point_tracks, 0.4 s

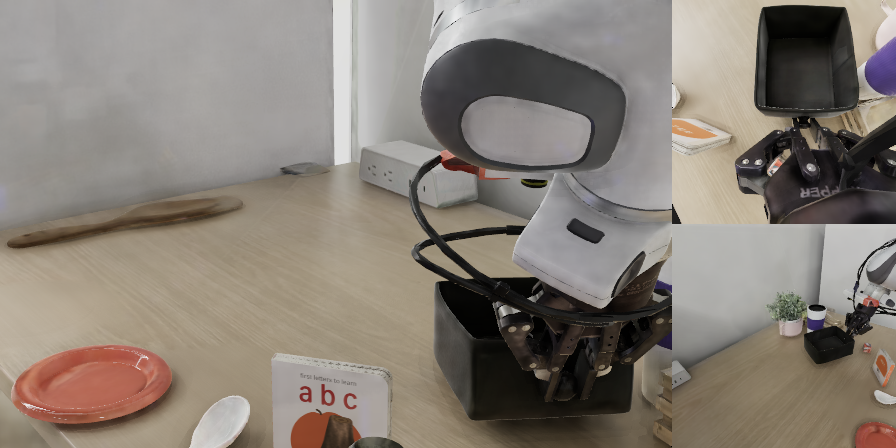R 176 120 750, -4 72 69, 99 -4 10, 23. Camera 426, 0 -95 -32
0: (600.4, 272.8, 0.667)
1: (537.1, 381.6, 0.748)
2: (592.0, 378.5, 0.752)

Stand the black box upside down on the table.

0: (592.4, 261.2, 0.661)
1: (543.9, 372.3, 0.742)
2: (569.8, 371.0, 0.744)
